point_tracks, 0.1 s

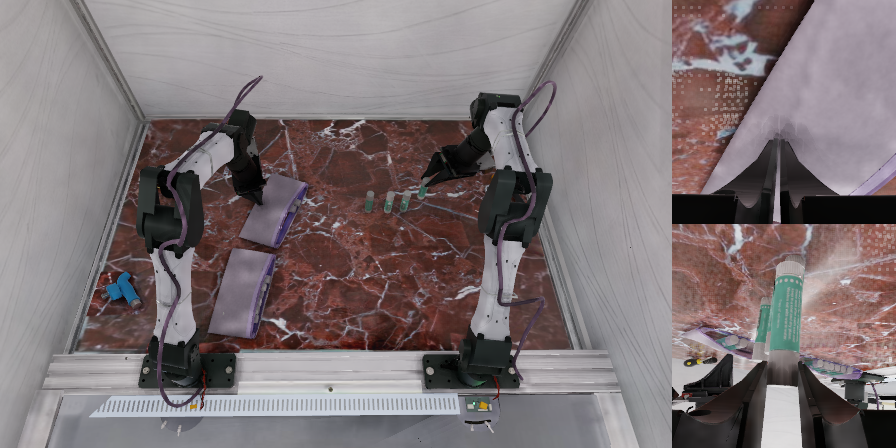R 235 -110 1026, -41 50 76, 35 86 -37, 18. L -203 -67 1085, 14 34 93, 97 -24 -6, 0. Camera 941, 1 -50 -86
0: (461.3, 149.2, 0.934)
1: (426.9, 173.5, 1.033)
2: (433.6, 186.2, 1.019)
10: (243.1, 178.1, 0.974)
11: (262.6, 197.5, 1.085)
12: (255.3, 199.4, 1.086)

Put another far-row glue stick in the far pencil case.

0: (454.8, 142.1, 0.908)
1: (421.6, 164.5, 1.011)
2: (427.1, 172.6, 1.008)
10: (243.3, 179.4, 0.979)
11: (262.6, 199.0, 1.090)
12: (255.4, 200.9, 1.091)
